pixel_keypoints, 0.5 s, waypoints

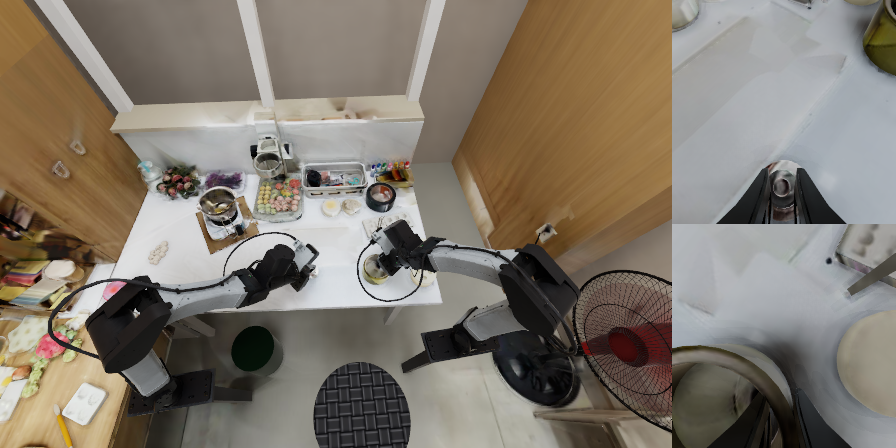R 152 116 905, -31 19 93, 74 -57 36, 16. L -80 130 861, 55 -9 83, 69 61 -39, 16. Camera 861, 0 -54 -84

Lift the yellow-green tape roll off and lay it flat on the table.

R567552504541564499554547509 L447576501477567502472559498
